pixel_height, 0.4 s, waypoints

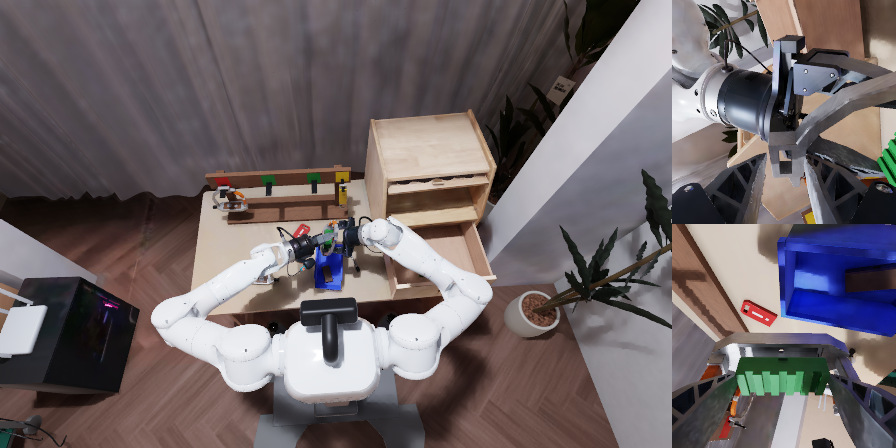R -32 1156 600, -71 65 27, -12 28 -95, 72. L -29 1077 578, 88 13 45, -30 90 32, 26. Camera 1333, -1 87 50, 100 1 0

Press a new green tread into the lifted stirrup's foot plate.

R331239167500500500460 L332234256500500500474
